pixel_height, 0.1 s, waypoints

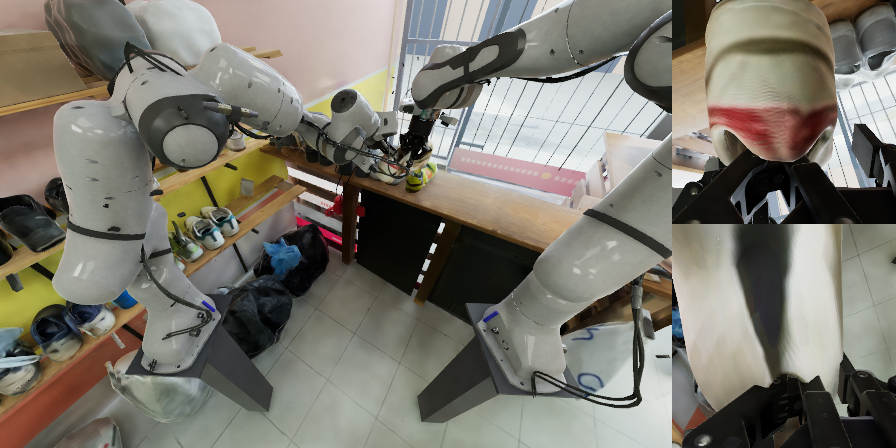R 252 440 780, -14 99 0, 51 7 -86, 18. L 184 413 812, 50 68 55, -58 -21 79, 44. Camera 716, -1 69 72, 100 2 0

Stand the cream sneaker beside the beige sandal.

R408162277501500500482 L391153291498498501460
